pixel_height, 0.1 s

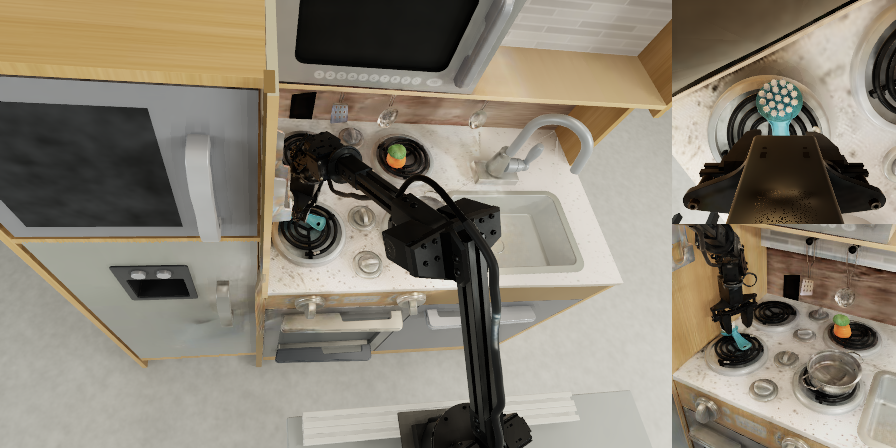R 50 638 393, -1 100 1, 36 -1 93, 38. Camera 767, 14 86 49, 99 -16 0

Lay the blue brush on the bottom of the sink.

R307213107499501500499
